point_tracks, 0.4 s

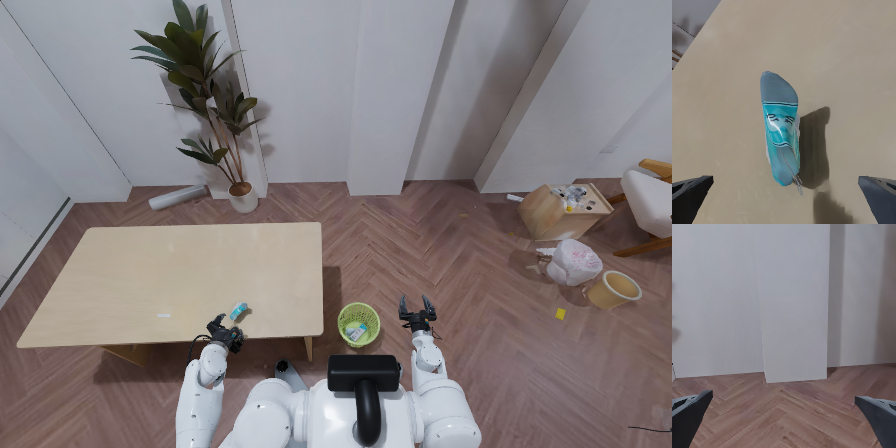R 330 315 1212, -1 -70 71, 100 5 7, 85. L -404 389 1106, -4 -22 98, 64 74 19, 84. Camera 1214, 2 -62 -78
0: (420.3, 325.6, 1.126)
1: (401.8, 298.1, 1.208)
2: (426.0, 298.9, 1.215)
10: (220.6, 344.1, 0.989)
11: (241.0, 333.7, 1.116)
12: (221.8, 315.5, 1.096)

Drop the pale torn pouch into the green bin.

10: (225.4, 334.3, 1.035)
11: (243.7, 324.4, 1.161)
12: (226.2, 308.4, 1.142)
